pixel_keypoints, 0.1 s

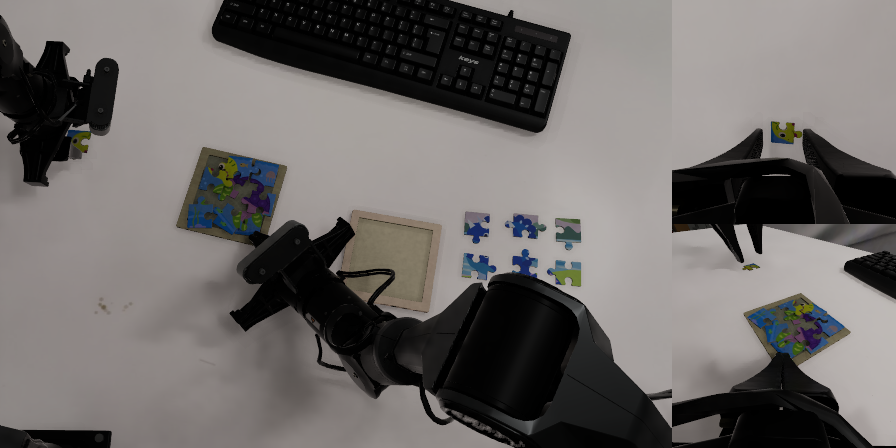R -88 23 880, -58 -44 69, 74 -64 21, 0. L -315 -109 905, 7 20 98, -8 98 -20, 42. Camera 852, -1 -33 -94

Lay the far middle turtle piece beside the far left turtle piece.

R483606500 L231310490270403490277335491
